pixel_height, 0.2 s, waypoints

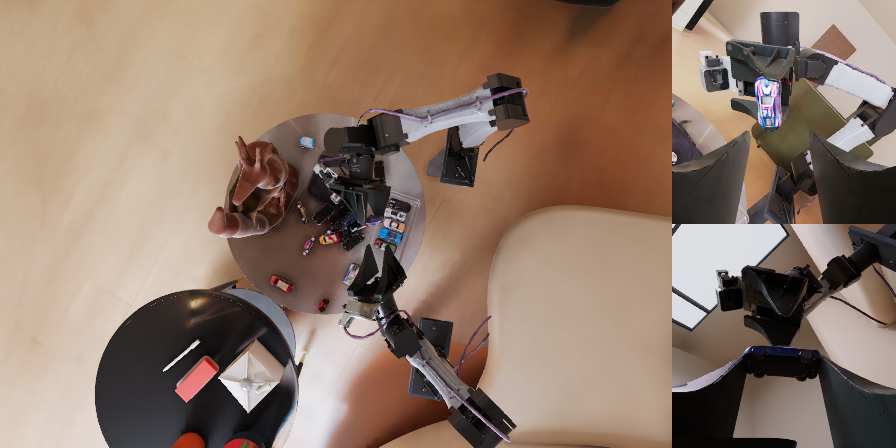R 65 1009 56, -8 27 -96, 64 76 16, 64. L 81 1005 -20, -32 -34 89, 71 -70 -1, 53. Camera 1290, -1 100 4, 100 1 0

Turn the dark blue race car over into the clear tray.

R374218299489501490459 L378249289501500499501
